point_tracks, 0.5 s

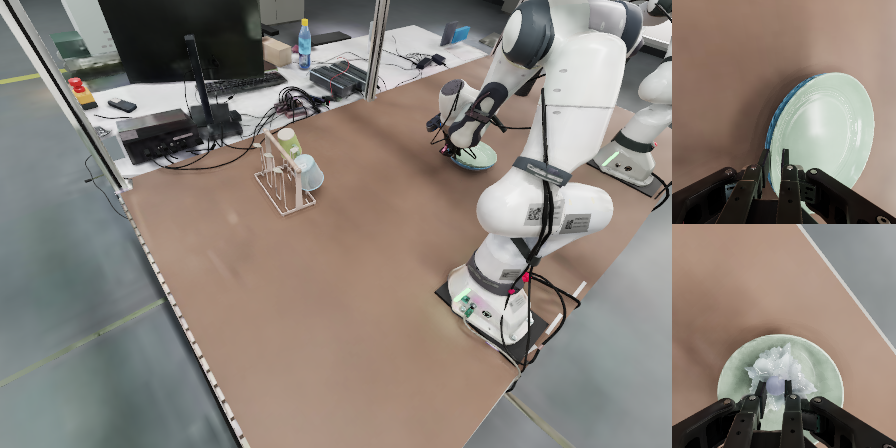R 1411 -722 1745, -8 66 75, 100 5 6, 21. L 480 -278 1244, 37 40 84, 79 -62 -5, 16. Camera 760, 8 -66 -75
0: (603.1, 73.4, 1.655)
1: (584.2, 95.0, 1.744)
2: (591.1, 95.5, 1.746)
10: (454.7, 135.3, 1.144)
11: (459.8, 151.6, 1.244)
12: (452.5, 157.4, 1.245)

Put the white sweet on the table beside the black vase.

0: (603.2, 73.2, 1.654)
1: (586.1, 95.0, 1.742)
2: (589.6, 95.3, 1.744)
10: (455.5, 122.6, 1.090)
11: (460.7, 140.7, 1.190)
12: (453.2, 146.7, 1.192)
